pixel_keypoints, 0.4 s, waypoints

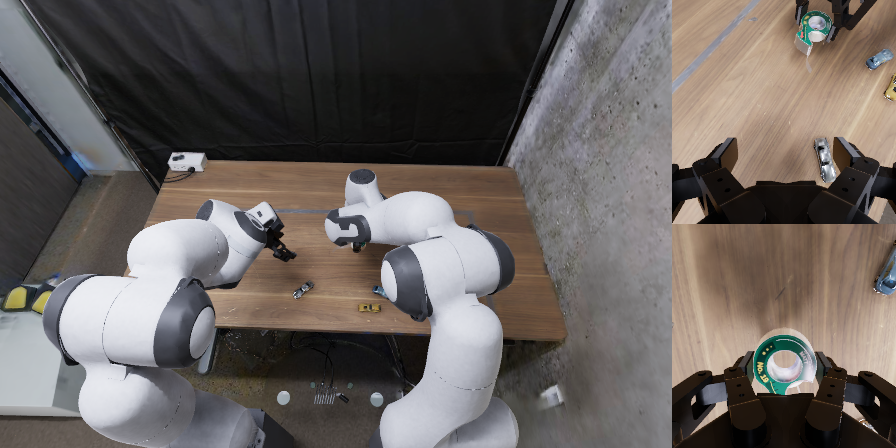R 71 59 1232, 1 57 82, -8 82 -57, 53. L -152 67 1134, 49 28 82, 51 67 -54, 85. Camera 1142, -1 -57 -82

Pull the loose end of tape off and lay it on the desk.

R509493502509518492507530511 L435520531470545530452514528
